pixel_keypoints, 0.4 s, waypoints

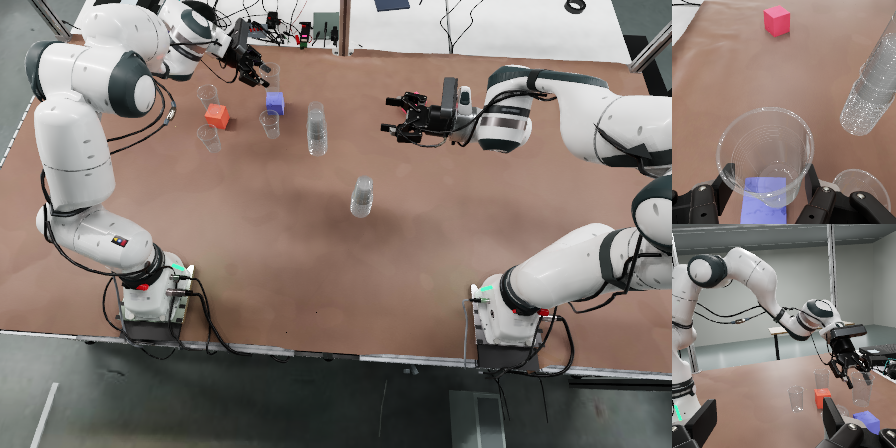R 120 -284 943, -98 -17 12, 20 -86 46, 89. L -233 -497 1240, 70 28 66, -1 92 -38, 62. Camera 1124, 1 -39 -92

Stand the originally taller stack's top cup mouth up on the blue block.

R594345497543365504550308487 L400250514429297515430267518
